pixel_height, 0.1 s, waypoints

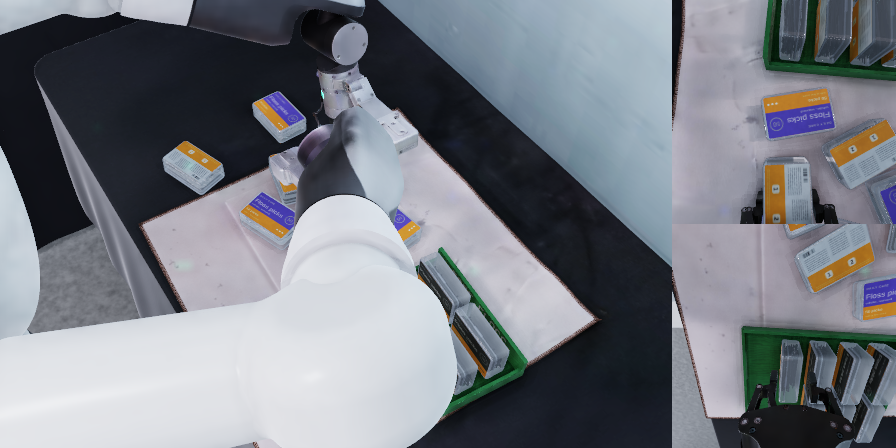R 12 837 534, 2 100 6, 87 -5 49, 38. L 35 907 784, 14 97 -22, -83 0 -56, 58. Camera 932, 0 79 61, 100 0 0

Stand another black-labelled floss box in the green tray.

R349280125534484475514 L359172078501500499459
